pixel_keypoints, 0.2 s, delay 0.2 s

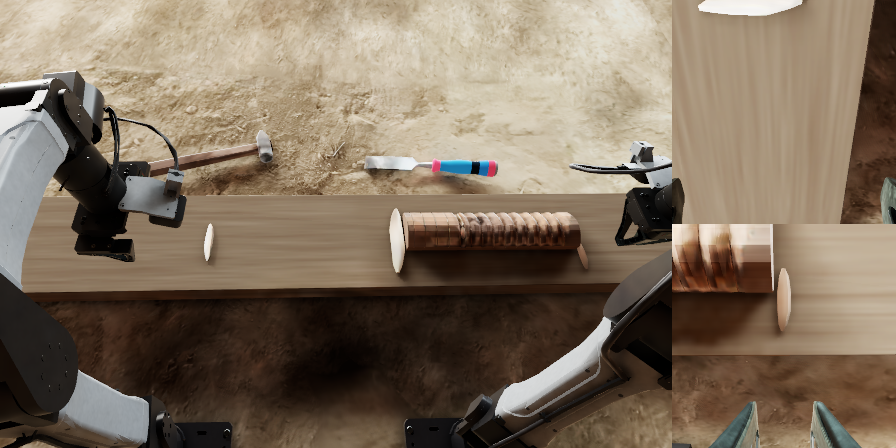R 452 20 612, -4 49 87, 100 -1 5, 27. L -307 4 609, -1 47 88, 2 88 -47, 96. Camera 1015, 4 -48 -88

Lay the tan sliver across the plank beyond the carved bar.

done
